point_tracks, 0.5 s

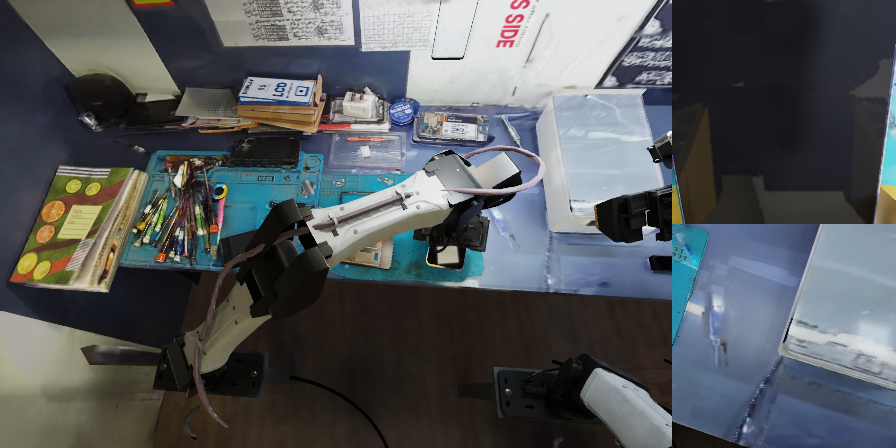R 428 -30 529, -5 -16 99, 97 -24 1, 93. L 218 23 718, 25 30 92, 94 16 -31, 69. Camera 739, -9 -39 -91
0: (731.5, 215.0, 0.411)
1: (600.4, 212.5, 0.529)
2: (677.0, 193.8, 0.530)
10: (451.7, 216.6, 0.607)
11: (474.2, 240.3, 0.704)
12: (426.3, 232.3, 0.732)

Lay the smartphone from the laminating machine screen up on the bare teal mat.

0: (731.4, 215.0, 0.411)
1: (599.9, 212.6, 0.529)
2: (677.5, 193.7, 0.530)
10: (458.2, 221.6, 0.640)
11: (470.2, 244.9, 0.743)
12: (430.3, 237.7, 0.761)
